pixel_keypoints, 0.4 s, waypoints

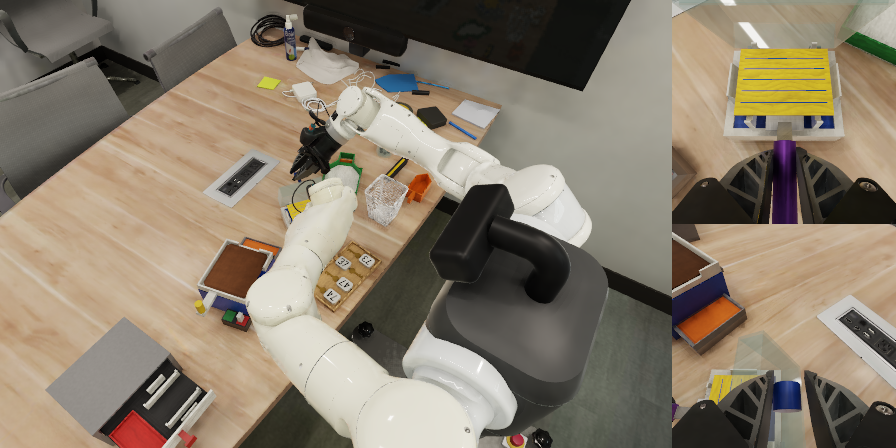R -106 -137 1143, -68 60 42, -35 -77 54, 20. L -58 6 1127, -18 17 97, 93 -28 23, 16. Camera 956, 1 -63 -78

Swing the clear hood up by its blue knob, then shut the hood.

R491382499464433502461420498 L485496508482507506475509509
